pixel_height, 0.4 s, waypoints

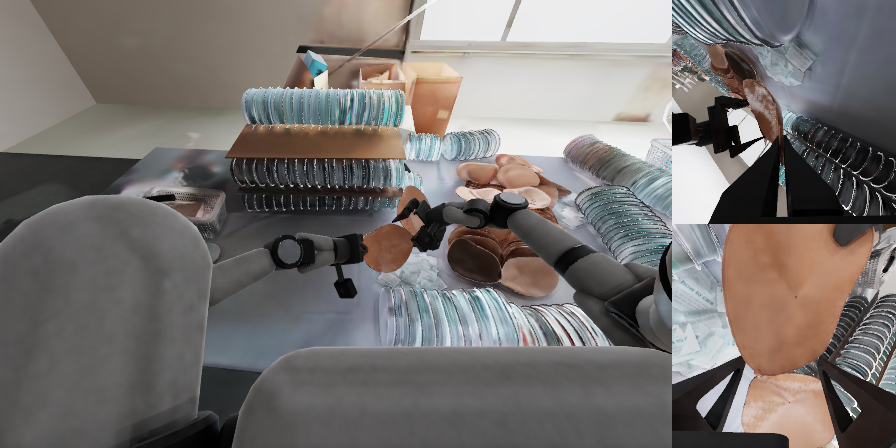R 196 530 489, -57 78 26, -65 -62 44, 88. L 70 518 416, 66 57 49, -75 59 32, 4. Base. Camera 699, 0 71 70, 100 0 0

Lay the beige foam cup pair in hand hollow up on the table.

R413224205501506501501 L363248185501497499496 B500500501
